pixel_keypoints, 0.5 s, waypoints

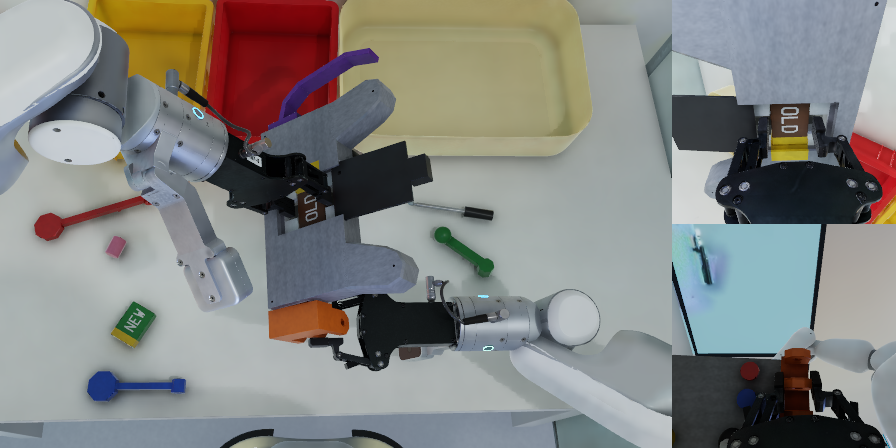R -12 105 670, -99 0 -15, 4 95 -30, 24. L -35 -25 657, 56 27 79, -83 27 49, 39. Camera 857, 3 -37 -93

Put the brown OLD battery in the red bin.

R601649500488638494489667505 L392406516448481515498453513
